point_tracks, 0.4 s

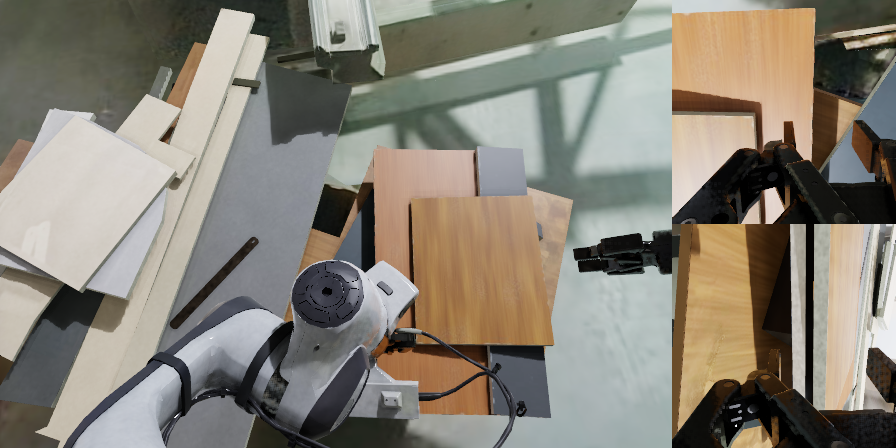R 442 67 864, -86 15 49, -51 -37 -78, 65. L 59 196 756, 19 39 90, -98 6 18, 47. Camera 913, 0 -40 -92
0: (658.8, 252.8, 0.805)
1: (582.4, 267.8, 0.897)
2: (577.4, 253.0, 0.830)
10: (362.5, 334.2, 0.648)
11: (352.2, 348.0, 0.762)
12: (394.2, 347.5, 0.750)

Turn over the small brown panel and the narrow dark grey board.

0: (659.7, 253.8, 0.805)
1: (583.0, 268.5, 0.896)
2: (578.3, 253.8, 0.830)
10: (350.4, 333.7, 0.644)
11: (341.0, 347.7, 0.758)
12: (383.4, 346.9, 0.747)
